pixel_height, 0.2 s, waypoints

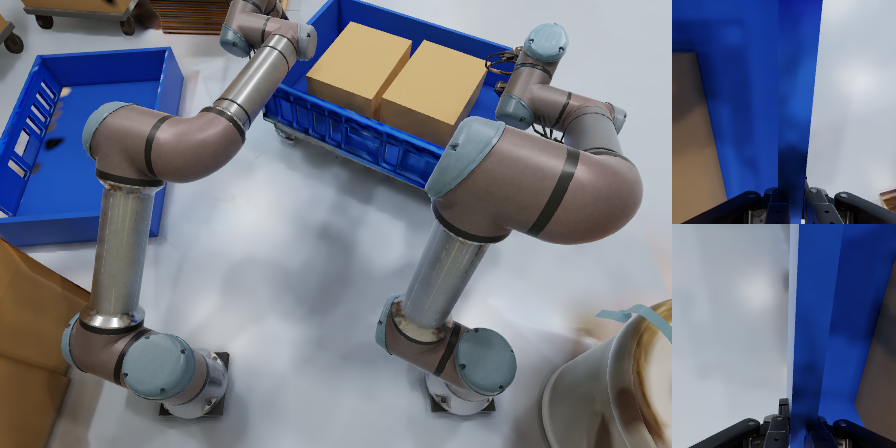R 458 790 802, 21 90 38, -87 0 49, 9. L -149 790 1047, 21 90 38, -87 0 49, 10. Camera 1012, -2 87 49, 100 2 0

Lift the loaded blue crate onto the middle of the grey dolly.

R520111225500504500491 L296049226501504499490
